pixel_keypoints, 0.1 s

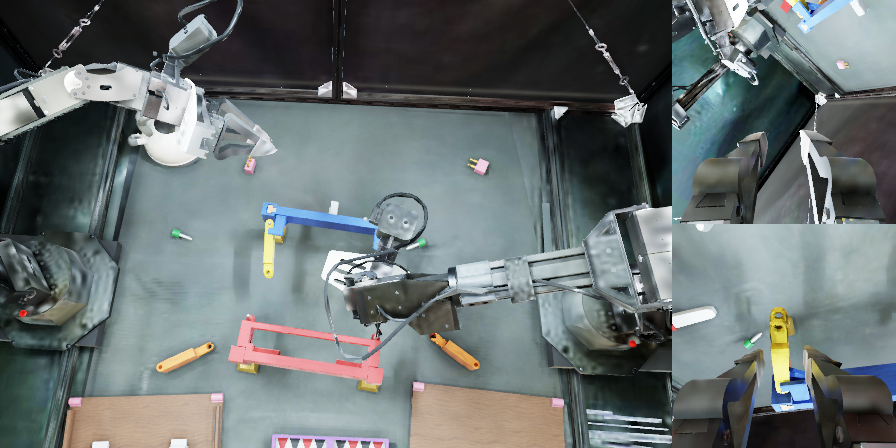R 66 79 829, 13 -8 99, -94 -33 10, 29. L -90 -104 667, 88 20 43, -28 -51 81, 27. Camera 924, 1 -35 -94

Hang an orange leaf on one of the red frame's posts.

R542607457563594463529581465 L336339500427368502434391497
